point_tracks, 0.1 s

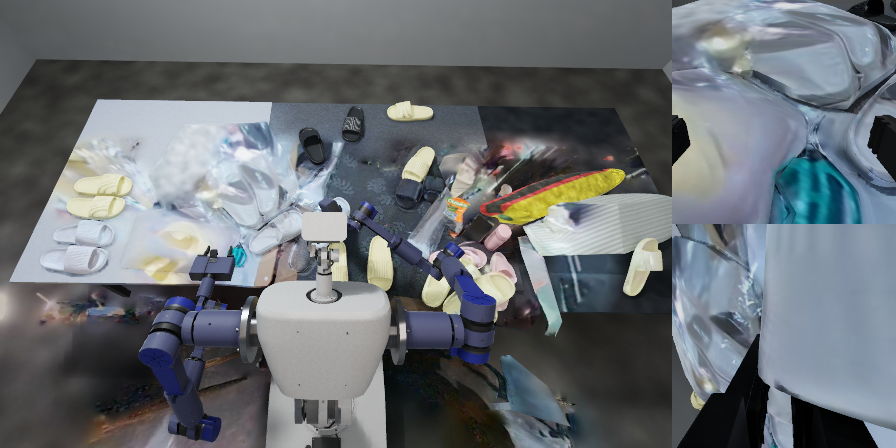R -49 -50 1458, -41 -20 89, 46 80 39, 7. L -470 101 1384, -1 -65 76, 100 2 3, 82. Camera 1412, 1 -48 -88
0: (336.2, 217.3, 1.351)
1: (323.1, 209.6, 1.452)
2: (326.1, 214.8, 1.463)
10: (212.1, 271.5, 1.294)
11: (232.7, 249.2, 1.386)
12: (207.3, 248.8, 1.383)

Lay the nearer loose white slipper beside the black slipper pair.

0: (352.4, 209.1, 1.369)
1: (336.5, 204.2, 1.468)
2: (338.9, 207.7, 1.477)
10: (212.1, 271.4, 1.293)
11: (232.7, 249.2, 1.386)
12: (207.3, 248.8, 1.383)
